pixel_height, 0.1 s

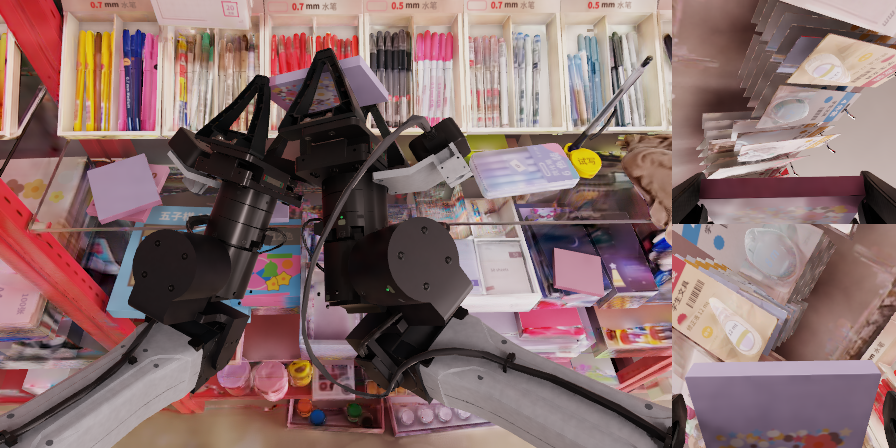R 16 272 341, -4 -40 92, 43 82 37, 97. L -52 302 354, 32 -53 79, -43 -82 -38, 73. Camera 712, 1 82 58, 100 -1 0

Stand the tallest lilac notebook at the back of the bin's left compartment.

R350091442501500500494 L280107410500500500494
